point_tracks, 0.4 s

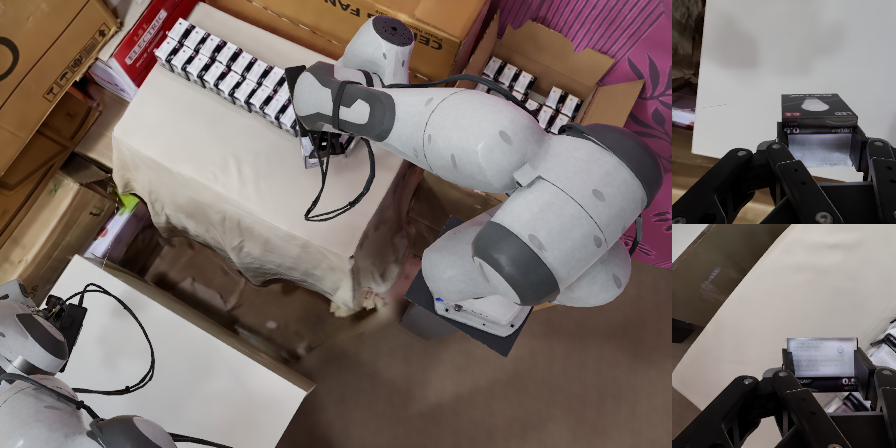R -46 -154 1267, -39 39 84, -24 -92 32, 44. L -573 225 1383, 2 20 98, -30 94 -19, 44. Camera 1362, 0 -21 -98
0: (336.4, 110.1, 1.166)
1: (316.0, 158.5, 1.256)
2: (308.4, 129.0, 1.277)
10: (34.6, 328.8, 1.266)
11: (55.6, 346.6, 1.377)
12: (67.1, 316.8, 1.390)

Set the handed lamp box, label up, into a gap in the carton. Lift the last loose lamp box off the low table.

0: (374.0, 105.9, 1.158)
1: (349.3, 155.3, 1.246)
2: (343.3, 125.5, 1.269)
10: (56.8, 308.3, 1.256)
11: (75.7, 328.9, 1.366)
12: (87.3, 299.5, 1.380)
